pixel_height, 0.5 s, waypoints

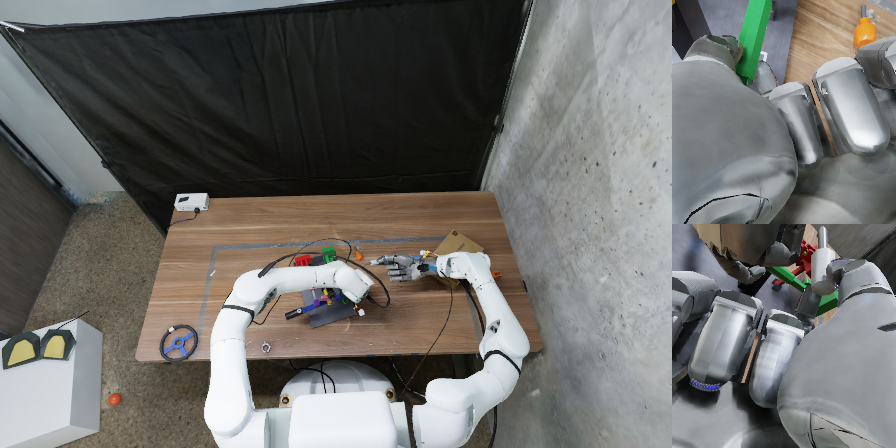R 128 1195 650, -97 -24 -9, 24 -97 -9, 12, tips -37 -153 228, -37 -174 230, -13 -144 130, 6 -146 130, 25 -150 123. L -12 1285 624, -60 42 68, 70 69 19, 14, tips -33 150 233, -34 172 232, -12 143 138, 9 144 134, 28 149 125. Camera 1391, -1 83 56, 100 2 0

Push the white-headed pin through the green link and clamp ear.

R362258150493504486488t500500500i500500500 L338280106500500500486i500500500r500500500l500500500
